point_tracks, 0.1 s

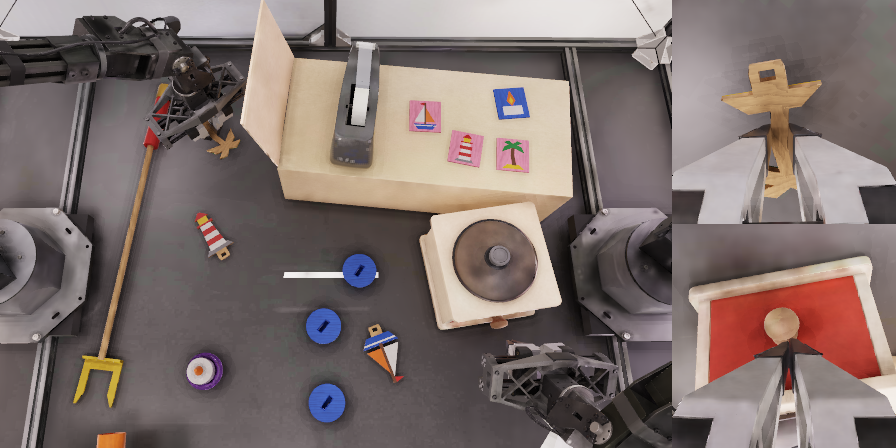R 234 159 670, -11 -18 98, -99 -2 -11, 0. L -200 -148 824, 0 28 96, 78 -60 18, 8. Camera 795, 1 -30 -95
0: (566.4, 392.2, 0.553)
1: (523.5, 346.3, 0.671)
2: (508.9, 346.3, 0.669)
10: (190.6, 91.5, 0.709)
11: (218.1, 126.4, 0.826)
12: (203.6, 136.3, 0.821)

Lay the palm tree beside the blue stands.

0: (570.9, 371.7, 0.527)
1: (520.6, 342.5, 0.647)
2: (506.4, 338.2, 0.644)
10: (185.8, 137.3, 0.685)
11: (214.8, 169.4, 0.801)
12: (202.4, 173.7, 0.800)
